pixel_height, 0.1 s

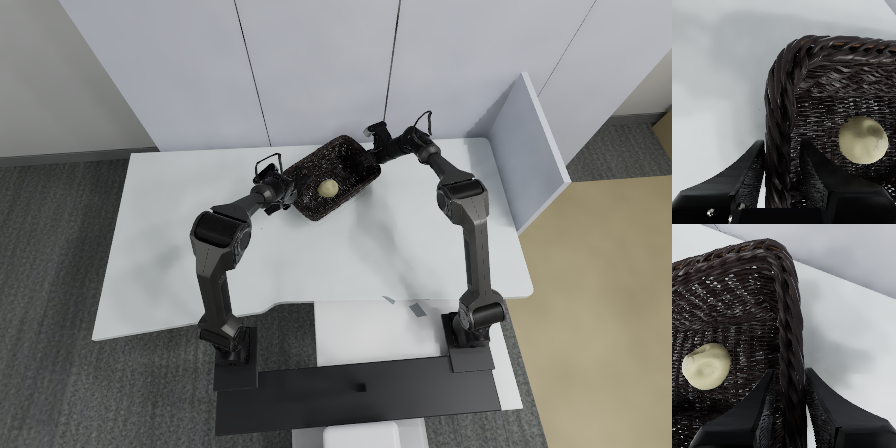R 88 991 744, -56 78 28, 73 30 61, 24. L -146 988 601, 3 92 40, 75 -28 60, 27. Camera 1072, -1 89 46, 100 1 0

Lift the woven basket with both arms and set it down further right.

R366160081500500500476 L291198084500500500474
